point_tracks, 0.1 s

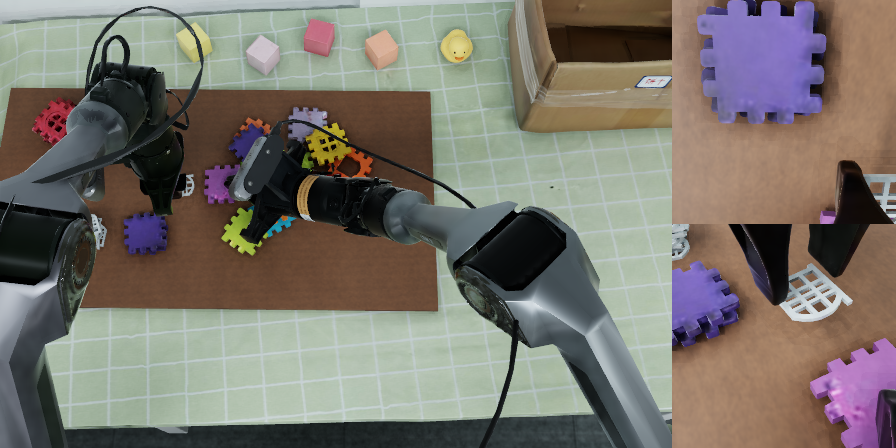R -134 -52 1020, -77 -14 62, 42 -85 32, 0. L -216 -55 997, 0 36 93, -14 -93 35, 27. Camera 971, 0 -34 -94
0: (302.3, 195.5, 0.946)
1: (231.9, 191.0, 1.017)
2: (238.7, 178.5, 1.024)
10: (149.4, 139.3, 0.885)
11: (169.2, 165.5, 1.005)
12: (171.3, 198.1, 0.989)

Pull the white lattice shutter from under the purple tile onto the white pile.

0: (299.7, 194.8, 0.943)
1: (231.9, 191.5, 1.018)
2: (238.9, 179.0, 1.025)
10: (149.2, 139.0, 0.885)
11: (169.2, 168.2, 1.003)
12: (171.0, 194.7, 0.990)
